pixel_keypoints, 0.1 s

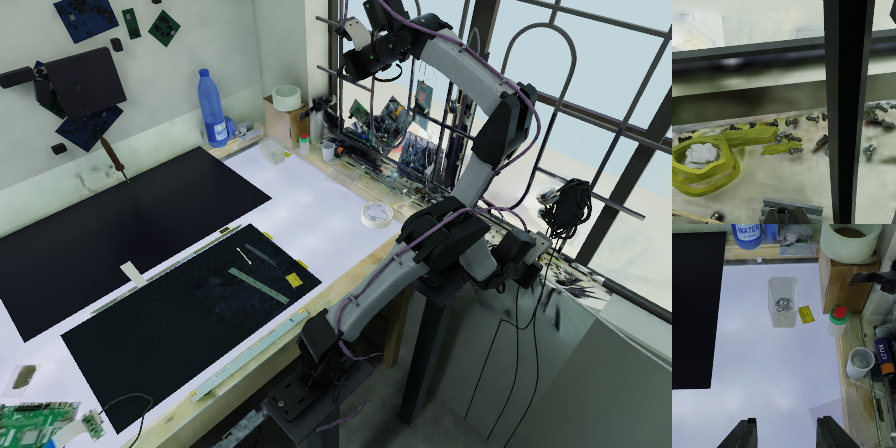R 21 -358 1035, -57 2 82, 71 -49 51, 20. L 497 100 1122, 73 -2 68, 57 56 -60, 0. Camera 856, 0 -73 -69

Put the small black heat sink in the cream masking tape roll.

R542248500502278498516268502 L673563499700560495690551500
